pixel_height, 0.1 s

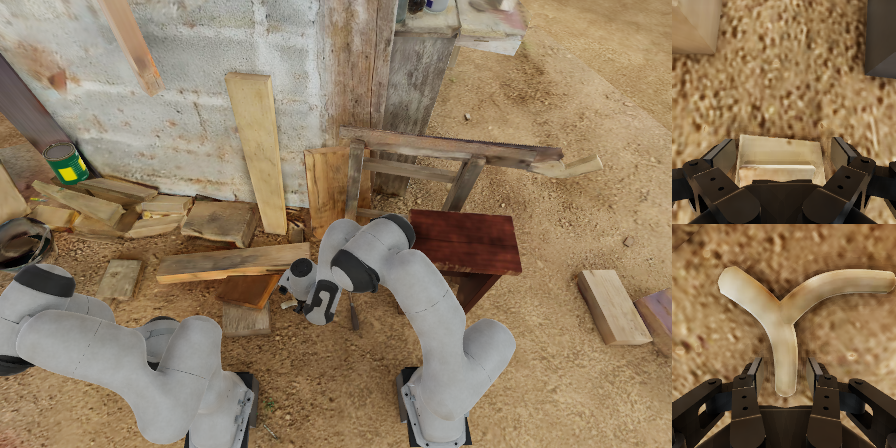R -96 1352 499, -1 100 1, 45 0 89, 40. L -474 1355 292, 38 92 5, 15 -1 -99, 85. Camera 1376, 1 84 54, 100 -1 0

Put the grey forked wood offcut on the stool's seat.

R306304023501501501460 L196360017500499500460
